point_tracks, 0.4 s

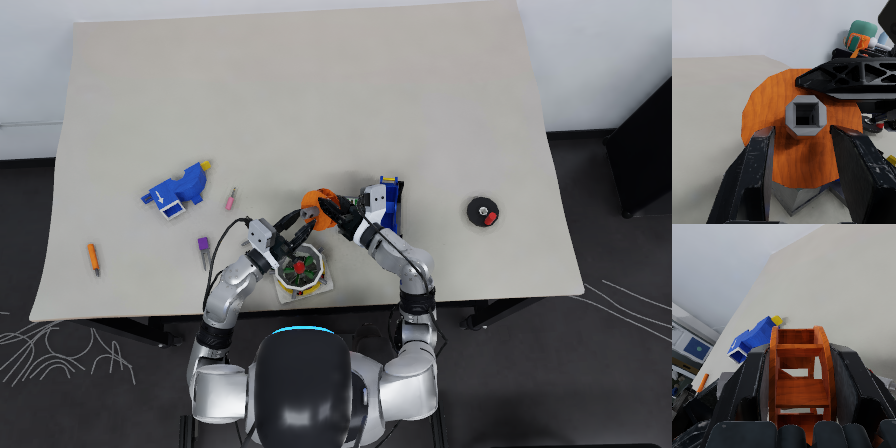R -15 -47 954, -69 -58 44, 65 -21 73, 30. L -59 -11 950, 70 -67 25, 70 58 -43, 31. Camera 1051, -1 -34 -94
0: (372.9, 236.3, 0.901)
1: (319.9, 202.1, 0.935)
2: (336.8, 197.8, 0.972)
10: (259.5, 260.7, 0.921)
11: (314.4, 225.8, 0.939)
12: (296.7, 210.8, 0.961)

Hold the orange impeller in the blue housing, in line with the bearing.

0: (372.9, 236.3, 0.901)
1: (322.1, 201.5, 0.940)
2: (334.8, 198.2, 0.967)
10: (243.5, 269.8, 0.915)
11: (300.7, 237.3, 0.935)
12: (283.1, 219.9, 0.954)
